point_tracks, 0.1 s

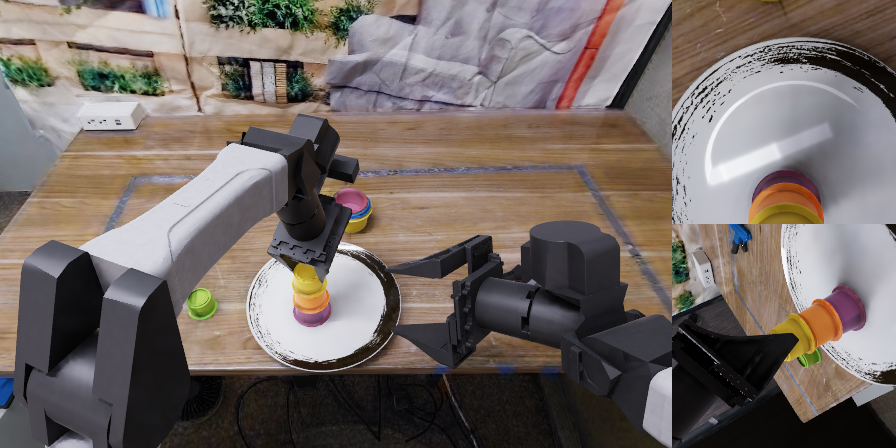R 74 91 501, -69 -8 72, 13 97 23, 74. L -44 74 645, 15 42 89, 93 26 -28, 41. Camera 626, -2 -70 -72
0: (495.9, 326.3, 0.415)
1: (394.7, 263.5, 0.490)
2: (402.3, 336.8, 0.512)
10: (287.9, 242.3, 0.537)
11: (325.9, 278.5, 0.636)
12: (289.5, 266.8, 0.653)

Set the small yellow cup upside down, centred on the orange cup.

0: (495.9, 326.3, 0.414)
1: (394.7, 263.4, 0.490)
2: (402.3, 336.6, 0.512)
10: (287.5, 241.1, 0.535)
11: (323.3, 277.1, 0.635)
12: (291.3, 266.8, 0.649)
